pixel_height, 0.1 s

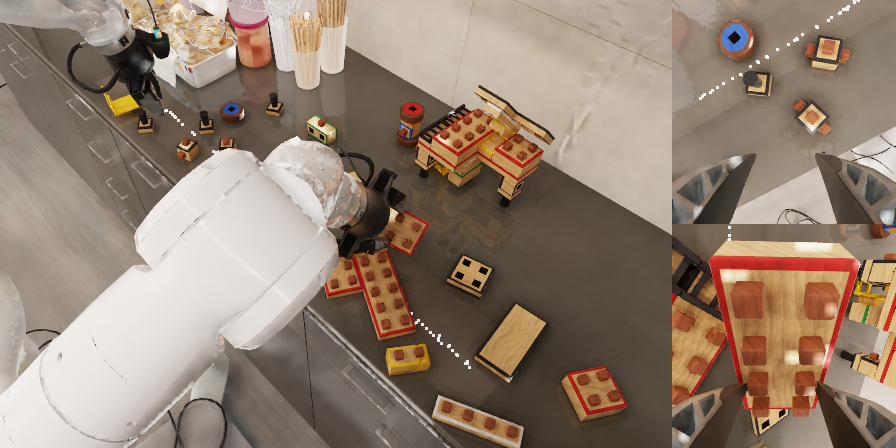R 95 695 555, 52 77 36, 48 -62 63, 45. L -350 677 854, 19 97 18, 26 13 -96, 43. Camera 807, 0 78 63, 100 0 0

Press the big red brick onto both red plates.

R390229113486488495455 L160103130500500500501
